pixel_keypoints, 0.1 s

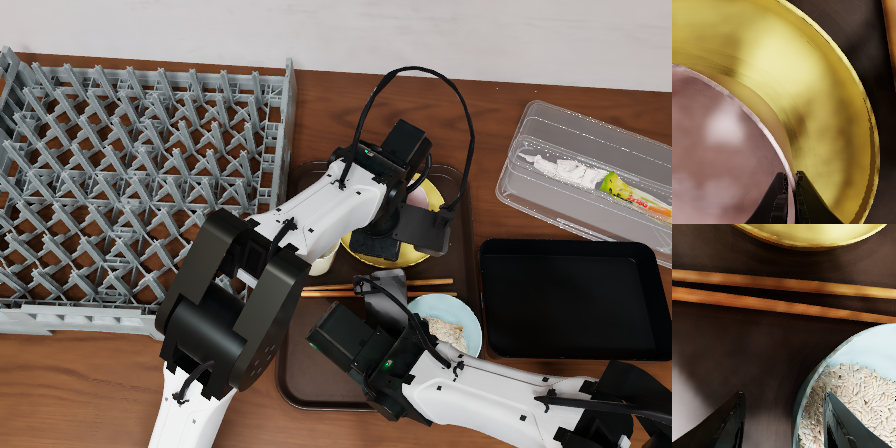R 81 146 821, 14 -14 98, 98 -13 -16, 36. L 74 21 884, 16 30 94, -22 94 -26, 3. Camera 846, 1 -46 -89

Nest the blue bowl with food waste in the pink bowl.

R556706504542663503578657503 L540484500547532501549514500
